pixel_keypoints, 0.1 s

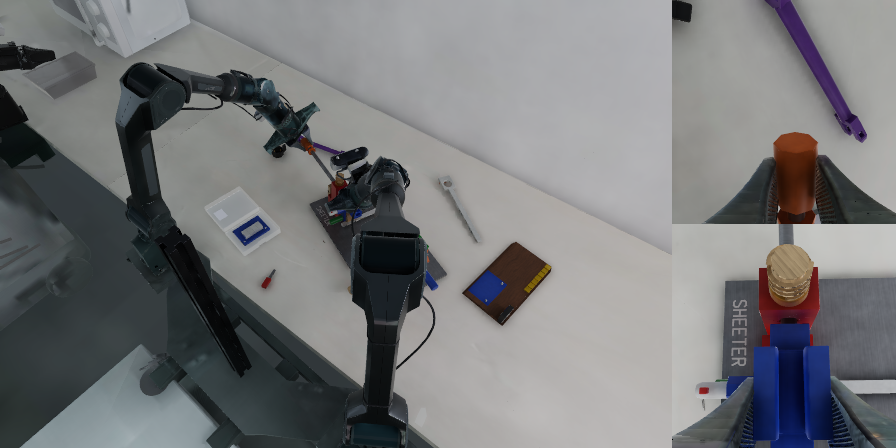R 37 -56 1022, -25 13 96, 88 -38 28, 34. L -81 -212 1158, 42 36 83, 76 -64 -11, 21. Camera 907, 0 -58 -81

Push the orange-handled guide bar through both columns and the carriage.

R533449499513468504520464495 L445341500472374501466382500
